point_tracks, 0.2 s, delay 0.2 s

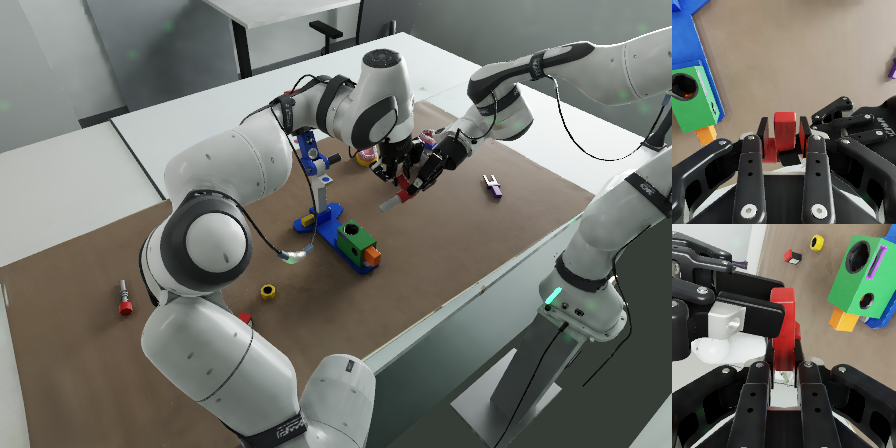R 186 -80 1004, -70 69 -17, 11 34 93, 17. L 157 -113 1006, 22 52 82, 86 -50 8, 33. Camera 868, 0 -71 -70
0: (444.7, 158.5, 1.025)
1: (412.8, 188.0, 0.987)
2: (411.8, 194.3, 1.021)
10: (395.3, 143.9, 0.908)
11: (409.7, 172.1, 1.008)
12: (391.2, 182.9, 1.004)

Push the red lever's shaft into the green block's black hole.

0: (448.2, 152.3, 1.022)
1: (416.1, 183.1, 0.991)
2: (415.0, 186.3, 1.011)
10: (391.6, 131.9, 0.881)
11: (407.2, 162.1, 0.981)
12: (388.1, 173.3, 0.977)
